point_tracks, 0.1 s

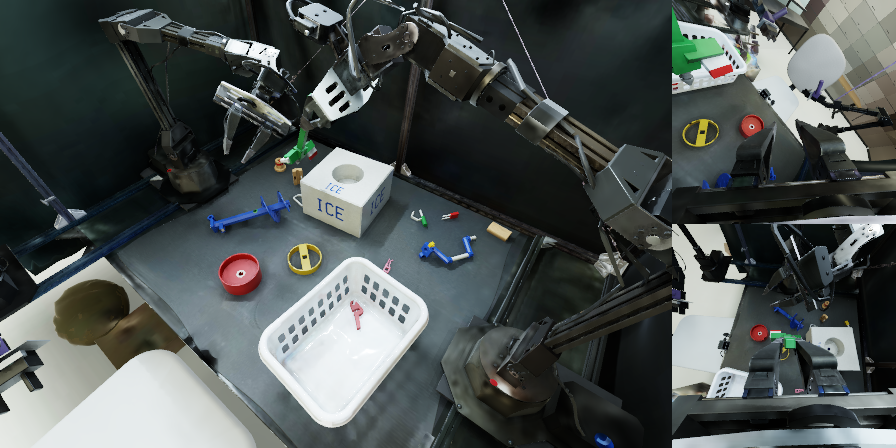R -46 -169 536, -65 19 73, 49 -63 60, 11. L -192 -135 624, -26 92 -28, -79 -37 -48, 28. Camera 654, 0 -68 -73
0: (359.0, 85.1, 0.448)
1: (303.1, 126.2, 0.527)
2: (313.2, 118.1, 0.545)
10: (257.2, 103.8, 0.658)
11: (224.7, 148.3, 0.612)
12: (248.1, 160.2, 0.636)

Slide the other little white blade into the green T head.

0: (359.0, 84.7, 0.472)
1: (309.7, 123.8, 0.558)
2: (316.1, 118.8, 0.569)
10: (247.1, 110.5, 0.669)
11: (219.7, 159.4, 0.634)
12: (243.8, 168.3, 0.658)
